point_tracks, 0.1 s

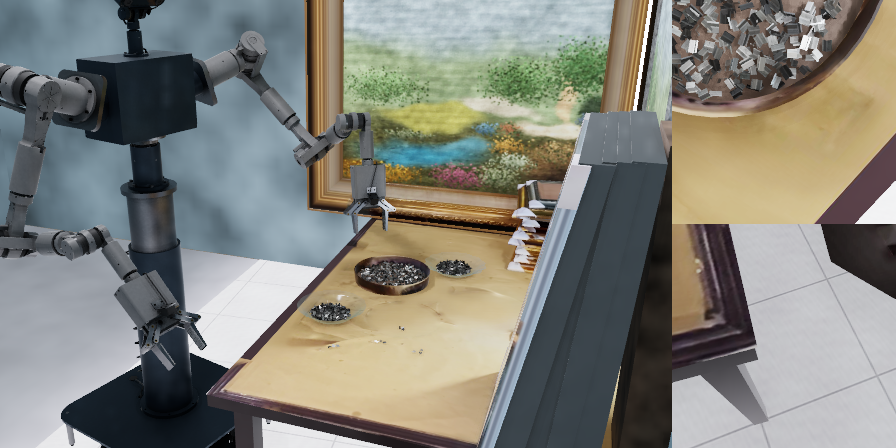R -308 278 1445, 61 78 -15, -58 30 -76, 80. L 102 23 2037, 5 98 18, -96 10 -27, 81. Base. Camera 847, 0 -94 -34
0: (155.5, 311.3, 1.462)
1: (205.5, 346.8, 1.483)
2: (169.9, 368.5, 1.407)
10: (368.8, 191.2, 2.015)
11: (354.3, 233.5, 2.023)
12: (386.6, 229.9, 2.051)
base: (0.000, 0.000, 0.000)

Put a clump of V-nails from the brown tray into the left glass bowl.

0: (155.4, 311.3, 1.462)
1: (205.5, 346.8, 1.483)
2: (169.9, 368.6, 1.407)
10: (368.9, 191.2, 2.015)
11: (354.4, 233.5, 2.023)
12: (386.7, 230.0, 2.051)
base: (0.010, 0.000, -0.015)
